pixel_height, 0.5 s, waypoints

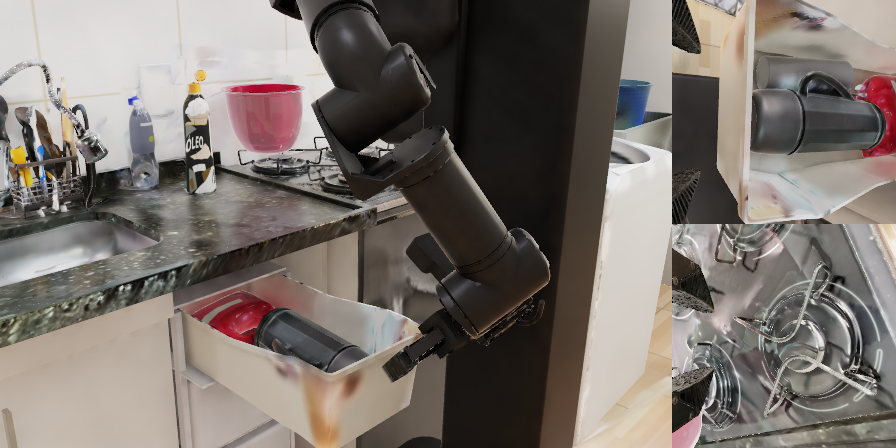R 47 256 1573, -24 88 40, -91 -6 -41, 52. L 103 544 912, -45 77 45, 70 0 71, 95. Camera 668, 0 31 95, 100 0 0

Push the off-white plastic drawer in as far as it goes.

R355120412500500500499 L383376099500501501499
